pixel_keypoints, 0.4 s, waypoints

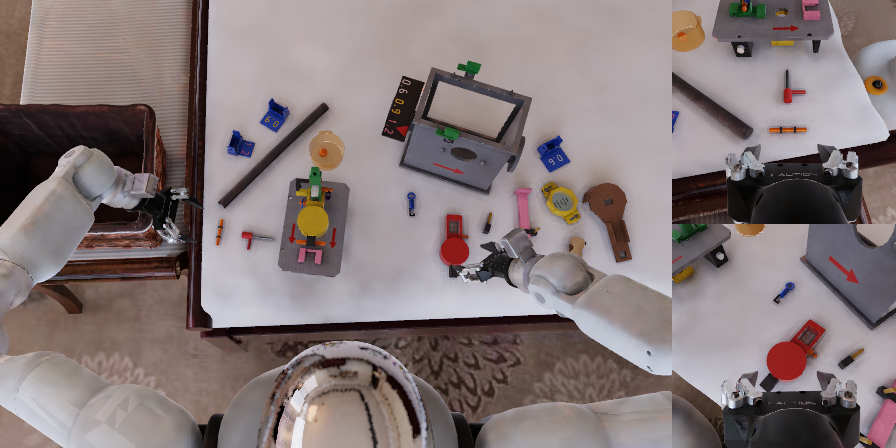R 288 72 1273, -32 -8 94, 81 -55 23, 78. L -307 1 1300, 49 32 81, -11 95 -30, 76. Camera 1278, 1 -31 -95

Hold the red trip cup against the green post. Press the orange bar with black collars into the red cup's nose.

R662565506612573504648533506 L324473500358534500367469501
